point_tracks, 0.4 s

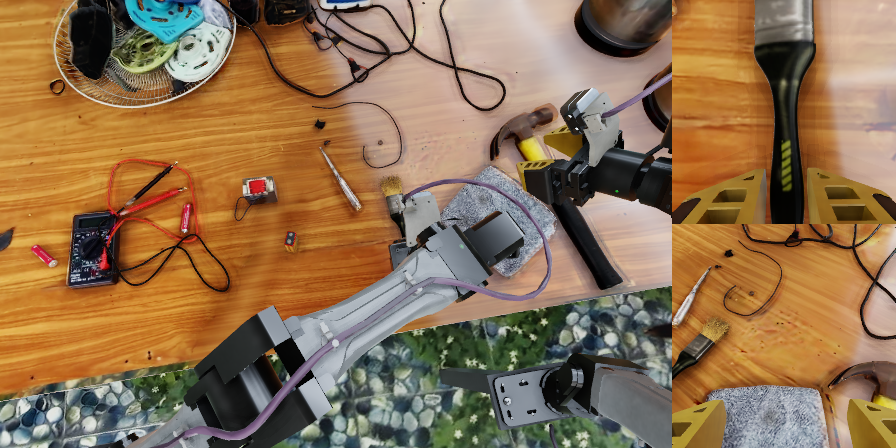R 287 -100 586, -57 -35 74, 72 -65 24, 59. L 126 43 694, -9 -11 99, 98 -18 7, 17. Camera 699, 0 -31 -95
0: (631.4, 176.2, 0.497)
1: (521.3, 170.8, 0.576)
2: (554.6, 137.1, 0.595)
10: (433.7, 264.5, 0.575)
11: (421.3, 247.8, 0.695)
12: (400.1, 251.9, 0.693)

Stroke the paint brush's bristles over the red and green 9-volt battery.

10: (434.9, 267.8, 0.587)
11: (416.5, 248.8, 0.705)
12: (405.2, 251.0, 0.704)
